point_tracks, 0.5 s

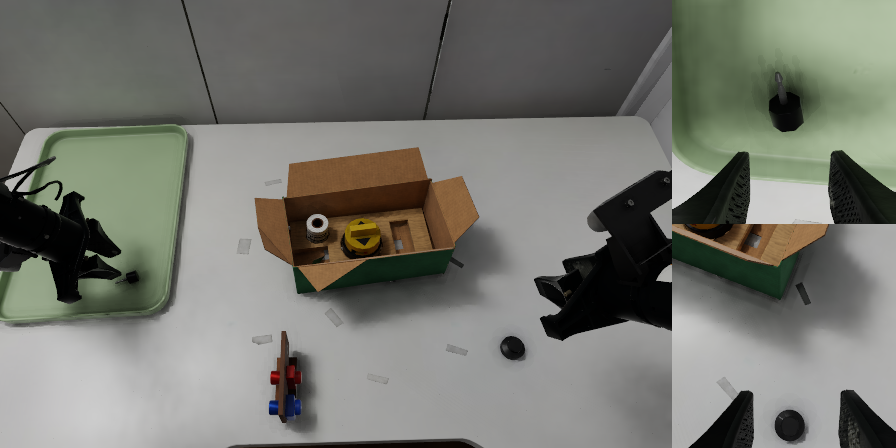R 245 59 533, -30 0 96, 86 -44 26, 36. L -330 57 713, 37 41 83, -24 -82 51, 32. Camera 698, 0 -53 -85
0: (662.0, 292.3, 0.418)
1: (540.4, 289.7, 0.525)
2: (578.2, 265.5, 0.540)
10: (38.6, 230.4, 0.614)
11: (110.9, 247.9, 0.727)
12: (110.9, 278.8, 0.700)

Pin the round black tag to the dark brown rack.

0: (662.1, 292.3, 0.418)
1: (540.7, 289.4, 0.525)
2: (577.8, 265.6, 0.540)
10: (66.4, 250.3, 0.650)
11: (128.0, 263.6, 0.764)
12: (133.1, 287.6, 0.742)
